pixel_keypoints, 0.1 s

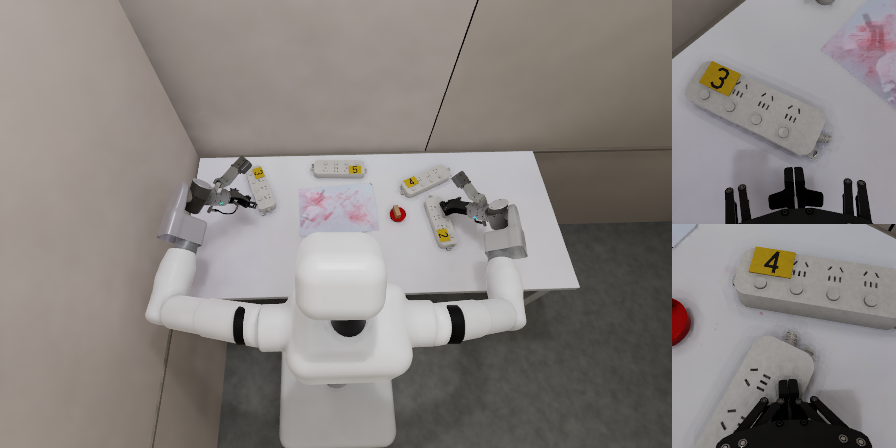R 400 -75 1403, -47 -16 87, 76 -58 30, 0. L -313 -91 1329, 35 -2 94, 78 57 -28, 0. Camera 1250, 1 -46 -89

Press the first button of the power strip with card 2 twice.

R630475492604471493608466493 L392460500415464500411460500
